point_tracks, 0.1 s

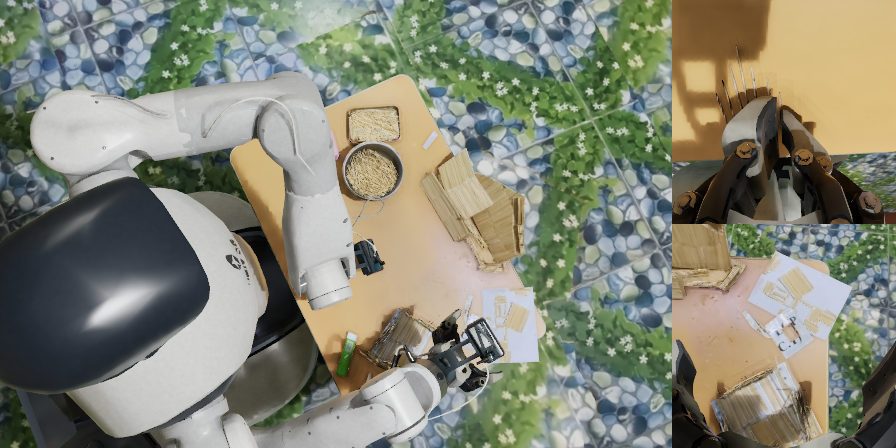R 260 213 1244, 70 -31 65, 50 86 -13, 126. L -24 126 1416, 0 14 99, 38 91 -13, 0. Camera 1431, 0 -15 -99
0: (439.6, 370.8, 1.166)
1: (458.2, 306.2, 1.254)
2: (500.4, 377.1, 1.235)
10: (323.4, 281.6, 1.297)
11: (326.4, 289.8, 1.415)
12: (322.6, 280.6, 1.417)

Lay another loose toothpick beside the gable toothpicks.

10: (323.4, 281.6, 1.297)
11: (326.4, 289.7, 1.415)
12: (322.7, 280.7, 1.417)
